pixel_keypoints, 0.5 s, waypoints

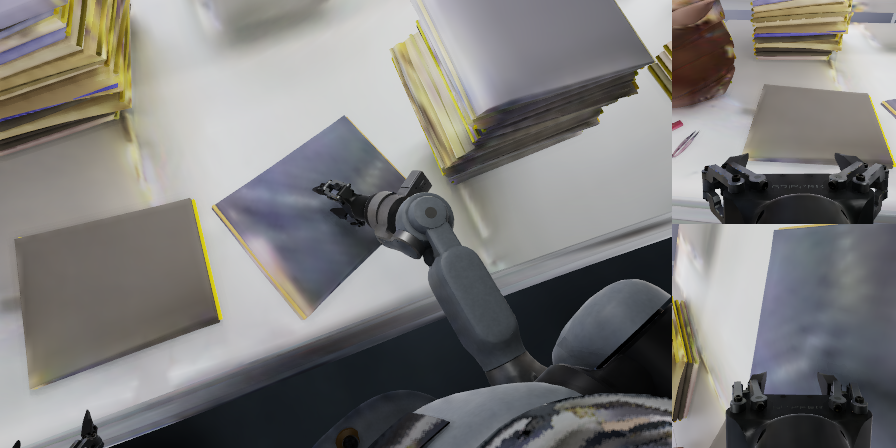R -23 -51 1106, -57 -16 81, 56 64 52, 62. L -420 299 790, -33 -43 84, 91 -38 17, 102. Camera 1068, 0 -40 -91

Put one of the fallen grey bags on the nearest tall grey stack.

R517469511473443516494482509
